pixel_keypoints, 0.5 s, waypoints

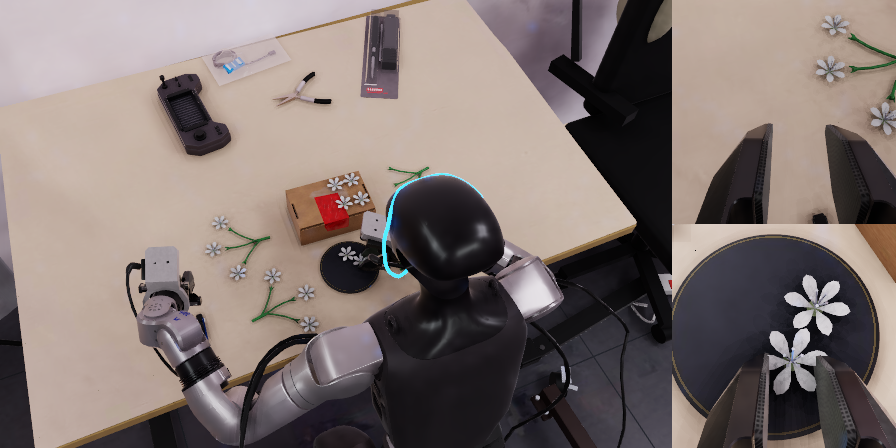R 53 68 1223, -70 33 64, 14 -81 57, 22. L -268 88 1116, -4 -35 93, 100 -5 3, 27. Camera 1070, 0 -56 -83

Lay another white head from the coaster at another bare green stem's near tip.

R594514477542556481543534476 L330625499357575500332577500
